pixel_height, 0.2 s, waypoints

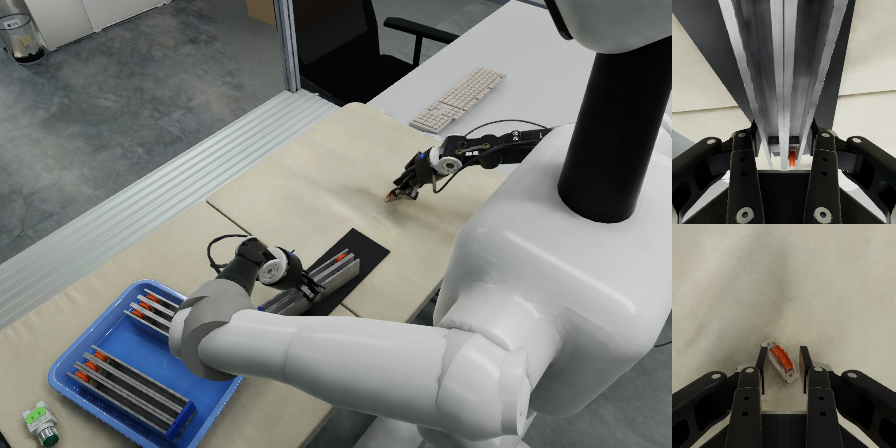R 153 836 865, -49 81 32, 30 -18 94, 29. L -53 834 571, 41 85 34, -64 0 77, 43. Camera 881, 0 75 66, 100 0 0

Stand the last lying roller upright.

R398185049496485490499 L313283047500500500457
